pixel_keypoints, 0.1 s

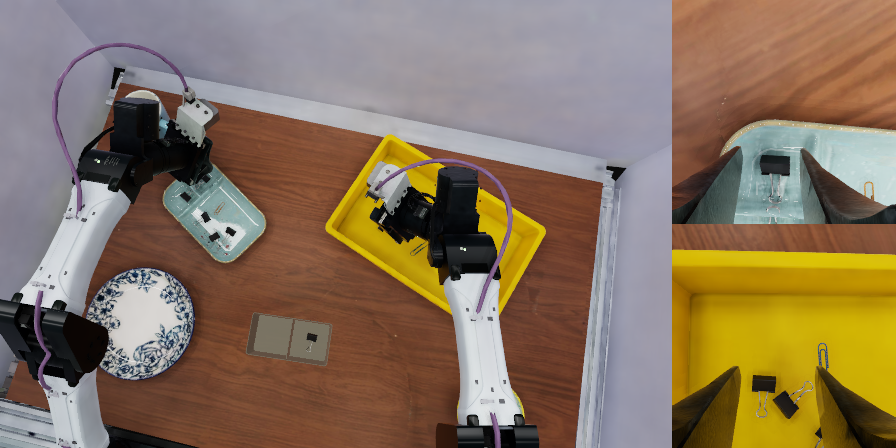R 90 -29 798, -63 -33 70, 54 -84 9, 40. L -271 -126 867, 41 -28 87, 77 61 -17, 31. Camera 882, 0 -21 -98

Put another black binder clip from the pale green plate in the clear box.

R595503556536500542551457545 L323424508375420509359401508
